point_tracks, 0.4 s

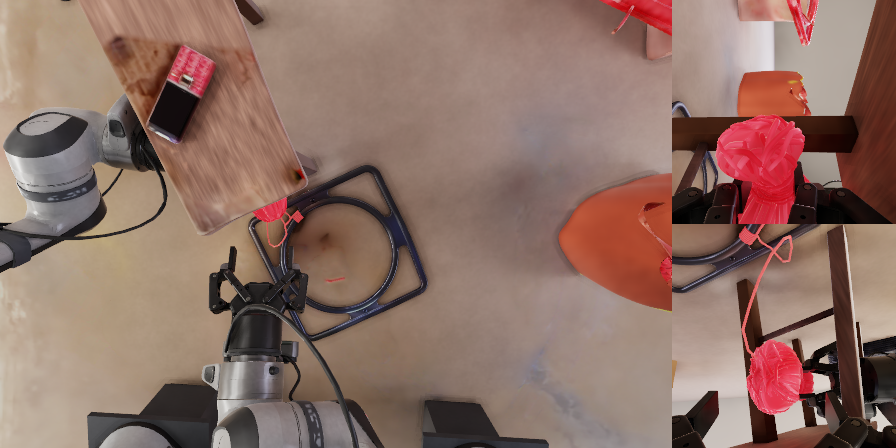R -120 39 603, -2 -90 43, -100 -1 -6, 88. L -145 -101 621, 99 17 -1, -3 13 -99, 37. Camera 828, -2 13 -99
0: (257.2, 322.6, 0.551)
1: (296.1, 248.1, 0.606)
2: (229.0, 247.6, 0.599)
10: (179.9, 152.2, 0.622)
11: (245.3, 163.4, 0.593)
12: (254.2, 164.6, 0.649)

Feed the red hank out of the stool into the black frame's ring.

0: (257.1, 322.5, 0.552)
1: (296.0, 248.0, 0.606)
2: (229.0, 247.6, 0.600)
10: (183.9, 150.7, 0.631)
11: (251.3, 163.5, 0.620)
12: (254.3, 163.8, 0.640)
